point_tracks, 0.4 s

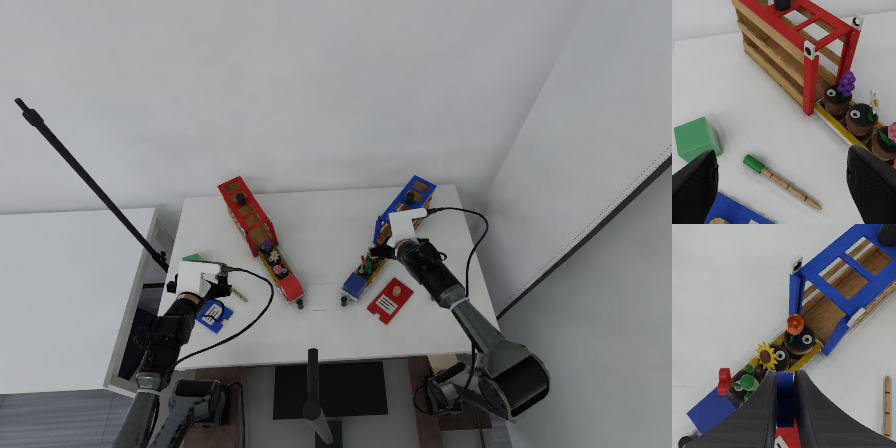R 142 50 923, -13 -10 99, 98 -16 11, 8. L -315 127 894, 2 -36 93, 100 7 1, 70. Camera 1032, -2 -56 -83
0: (405.7, 251.7, 0.805)
1: (385.8, 244.2, 0.922)
2: (396.1, 242.5, 0.925)
10: (190.9, 301.8, 0.782)
11: (227.8, 275.9, 0.894)
12: (191.8, 273.5, 0.893)

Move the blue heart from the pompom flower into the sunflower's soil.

0: (407.3, 253.9, 0.821)
1: (390.4, 246.5, 0.939)
2: (397.8, 245.3, 0.941)
10: (190.9, 301.8, 0.782)
11: (227.8, 275.8, 0.894)
12: (191.9, 273.4, 0.893)
